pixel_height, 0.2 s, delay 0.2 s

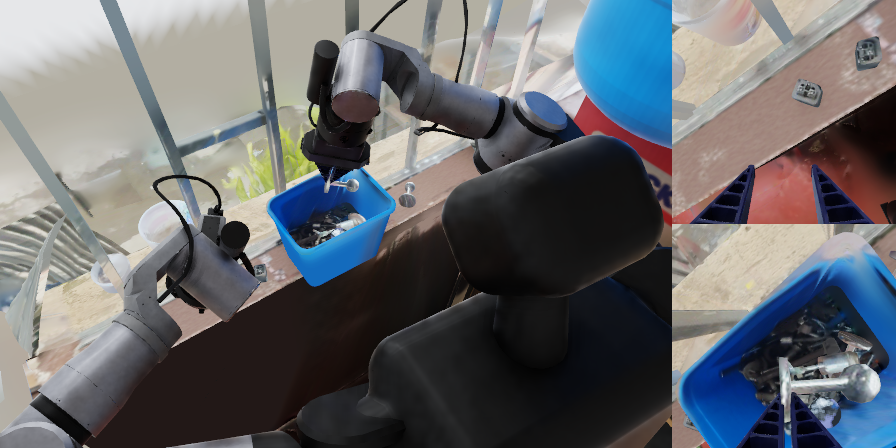R -13 657 646, -17 94 28, 98 19 -4, 7. L -231 729 438, -24 85 47, 97 25 4, 41. Camera 884, 0 78 63, 100 0 0

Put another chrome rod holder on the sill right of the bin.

R373153231505509502493 L208289155500500500499
